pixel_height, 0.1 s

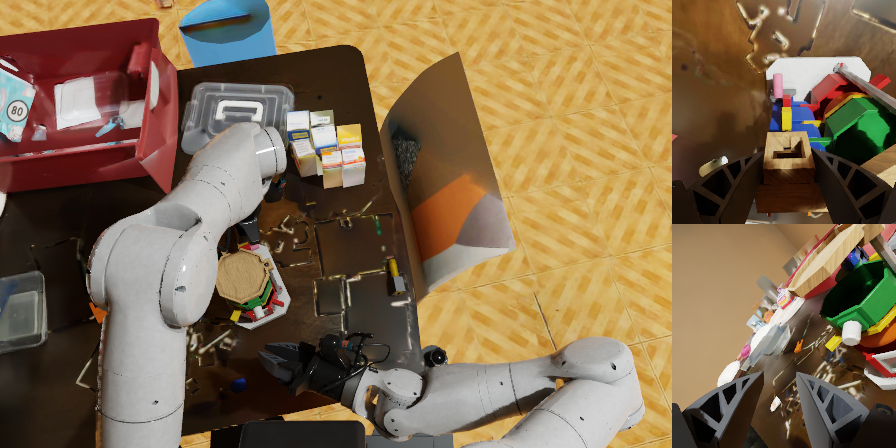R -137 1007 152, -91 15 37, 36 74 57, 27. L -211 991 394, -24 96 -10, 42 1 -91, 44. Camera 1194, -1 92 38, 100 1 0

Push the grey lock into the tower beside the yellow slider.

R269356188500500500499 L237228214500500500505
